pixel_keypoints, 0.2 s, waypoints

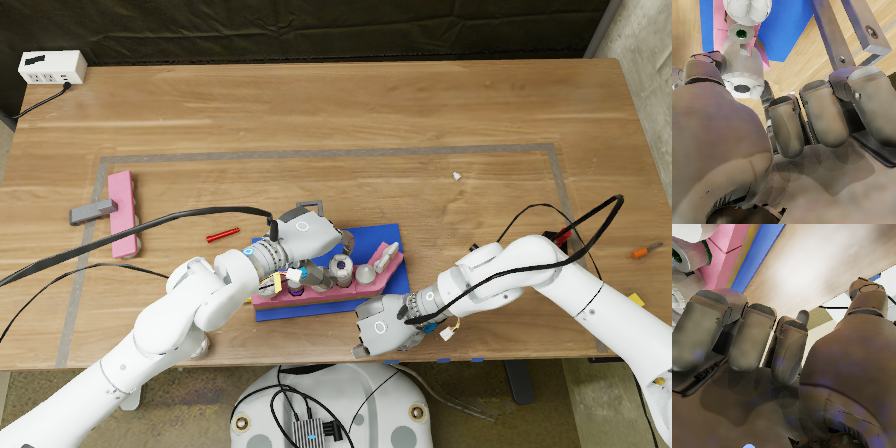R 82 216 982, 3 21 98, 100 -3 -2, 51, tips -69 -134 229, -65 -196 230, -31 -146 129, -10 -149 126, 9 -156 117. L 1 74 937, 22 41 89, 40 -87 30, 38, tips -53 141 219, -53 192 221, -20 149 122, 1 151 118, 20 157 110. Camera 1036, 0 -42 -91

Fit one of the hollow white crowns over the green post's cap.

R550678500525678500567676500t500500500i500500500r500500500 L489530521507560512502575524t500500500i500499500
